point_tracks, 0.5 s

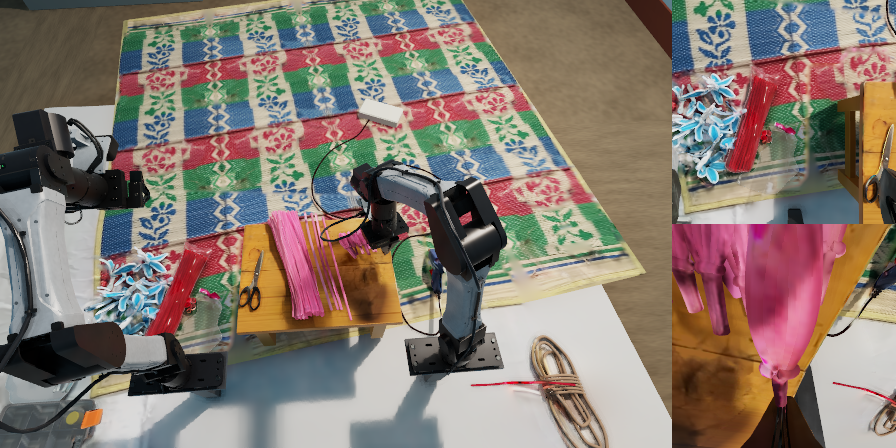R 122 64 977, 10 66 75, 93 -33 16, 3. L -420 -54 749, -2 5 100, 100 -7 2, 98. Camera 1186, -1 -51 -86
0: (384.0, 217.7, 0.887)
1: (380.4, 251.0, 0.975)
2: (388.6, 248.0, 0.979)
10: (79.2, 187.1, 0.629)
11: (149.8, 194.0, 0.750)
12: (88.1, 198.4, 0.747)

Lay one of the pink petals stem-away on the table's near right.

0: (374.0, 230.8, 0.866)
1: (375.8, 257.8, 0.963)
2: (379.6, 251.4, 0.971)
